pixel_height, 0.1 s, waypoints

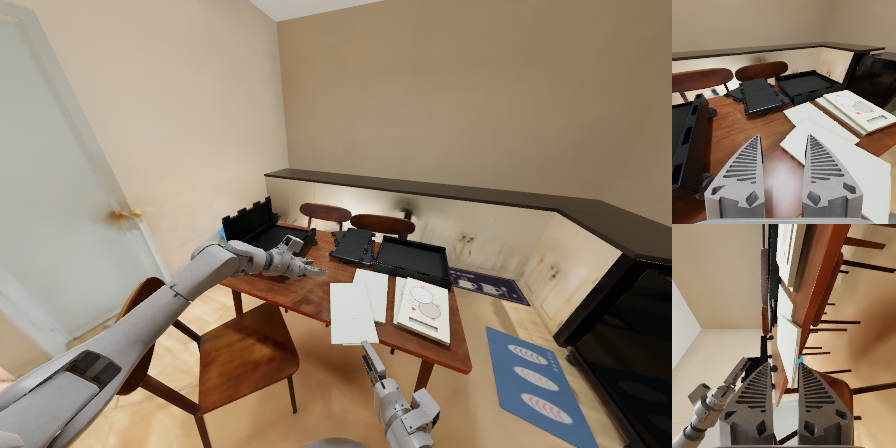R 106 616 350, -29 20 94, 6 98 -19, 49. L -64 495 607, 59 56 58, 70 0 -71, 80. Base. Camera 669, 1 44 90, 100 -2 0

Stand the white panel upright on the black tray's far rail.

R366353054501500499501 L318268174499500500499 B500500500
